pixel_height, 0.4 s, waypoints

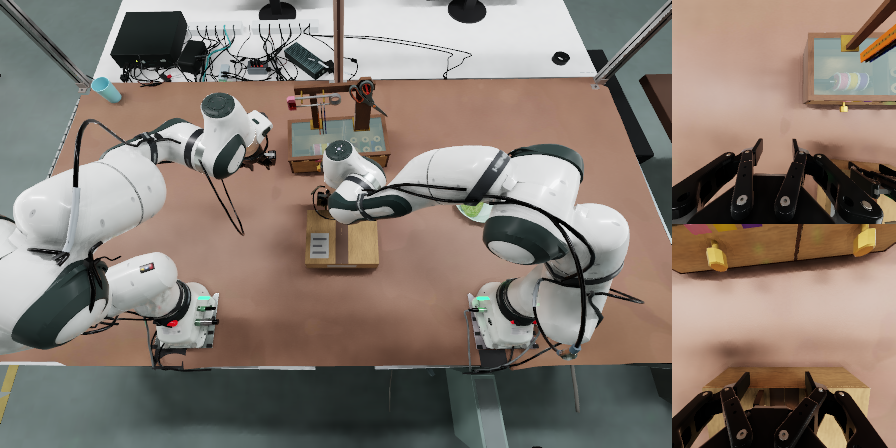R -2 970 443, 0 100 0, 100 0 0, 88. L -260 822 526, -2 98 20, 100 0 6, 51. Camera 1027, -1 93 37, 100 1 0

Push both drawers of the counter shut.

R339208052500500499500 L260167204500500500499
